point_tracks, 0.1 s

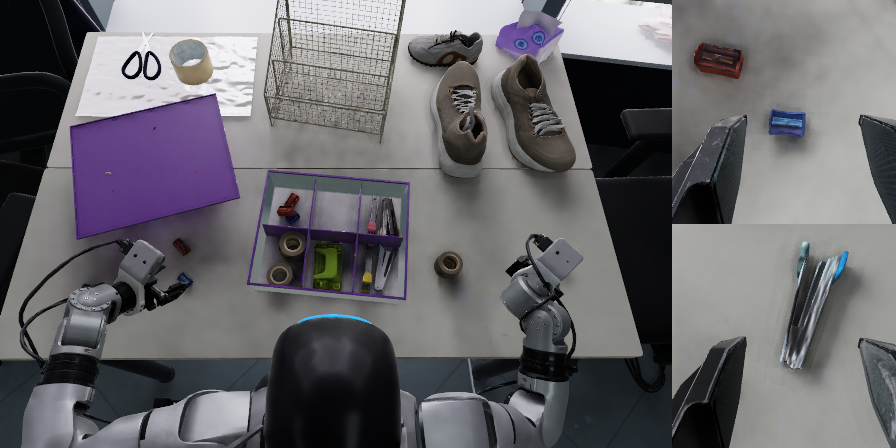R 375 89 836, 51 -14 85, 66 69 -29, 54. L -294 95 813, 39 -18 90, 83 50 -25, 53. Camera 851, 1 -41 -91
0: (529.6, 289.2, 0.734)
1: (523.5, 257.9, 0.847)
2: (555.2, 286.7, 0.826)
10: (116.7, 299.5, 0.705)
11: (187.0, 288.0, 0.804)
12: (157.2, 266.4, 0.822)

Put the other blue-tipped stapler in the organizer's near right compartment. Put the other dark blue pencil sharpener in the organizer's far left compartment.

0: (537.5, 288.3, 0.731)
1: (533.0, 257.6, 0.843)
2: (565.0, 287.6, 0.819)
10: (110.0, 301.9, 0.703)
11: (181.2, 290.6, 0.802)
12: (151.1, 268.8, 0.821)
